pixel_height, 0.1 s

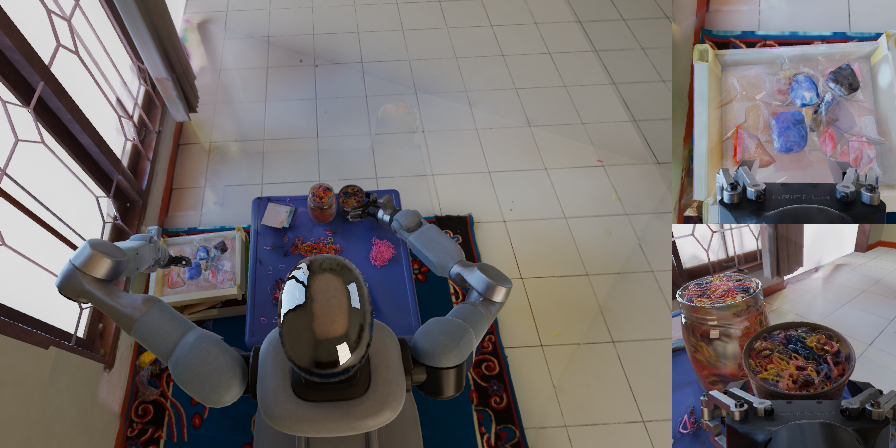R 36 1300 826, -61 50 61, 71 1 71, 103. L -586 1343 580, -1 97 24, 100 0 5, 76. Camera 1738, -1 87 49, 100 2 0

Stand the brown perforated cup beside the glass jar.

R351202435500500500501 L180267394500500500501
